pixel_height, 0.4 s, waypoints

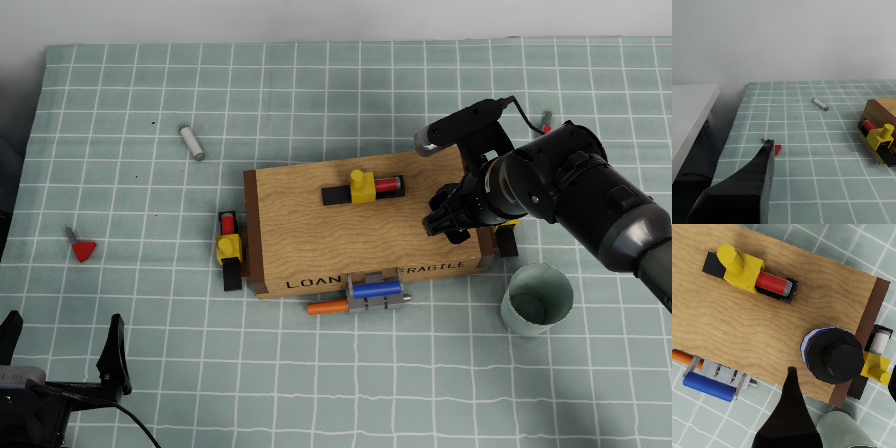R 125 716 316, -16 94 30, 87 -1 49, 67. L -295 684 171, 3 27 96, 100 3 -4, 98. Camera 849, -3 93 38, 100 3 0

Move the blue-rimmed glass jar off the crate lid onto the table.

R452211089500499499499
